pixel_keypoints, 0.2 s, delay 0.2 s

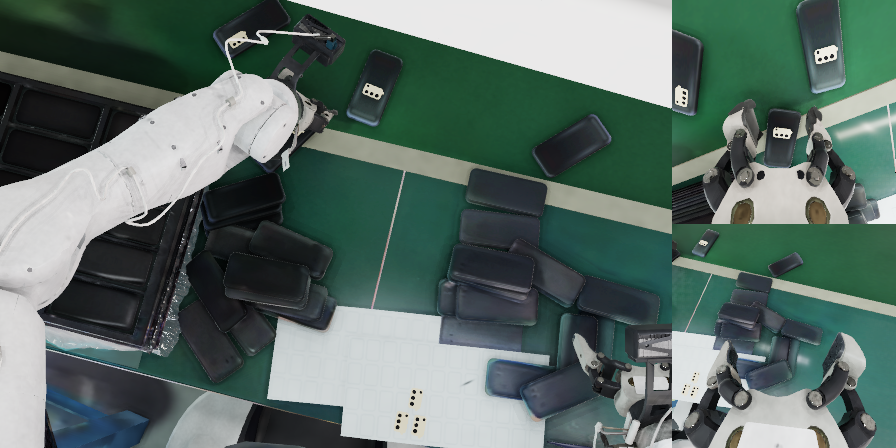R 368 137 976, -3 -70 71, 100 -4 1, 120. L -40 -185 1160, 27 -22 94, 81 58 -10, 65. Camera 1148, 0 -17 -99

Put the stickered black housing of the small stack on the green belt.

L422355496471390498432327500
